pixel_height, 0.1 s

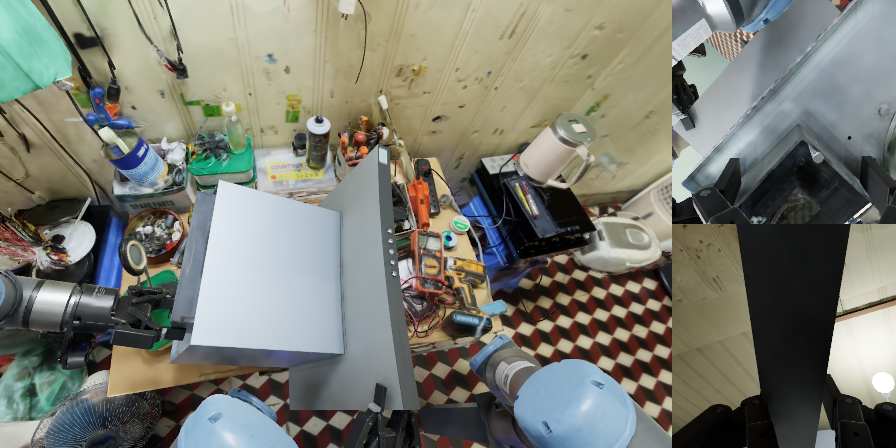R 147 605 28, 13 -38 92, -91 -42 -5, 38. L -213 651 147, 90 43 1, -31 64 71, 87. Camera 979, 8 87 48, 100 -9 0

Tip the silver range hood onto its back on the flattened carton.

R393392378500500500489 L187317329500500500499
